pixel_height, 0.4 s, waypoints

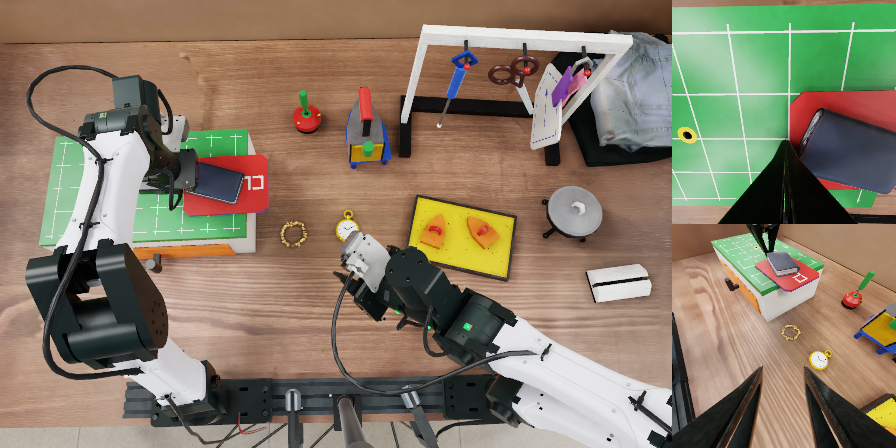R 17 754 181, -67 58 47, 57 0 82, 40. L -278 781 337, -1 99 13, 100 1 4, 0. Camera 903, 0 95 32, 100 0 0

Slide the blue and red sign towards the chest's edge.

R348266149500500500501 L182183124500501499500
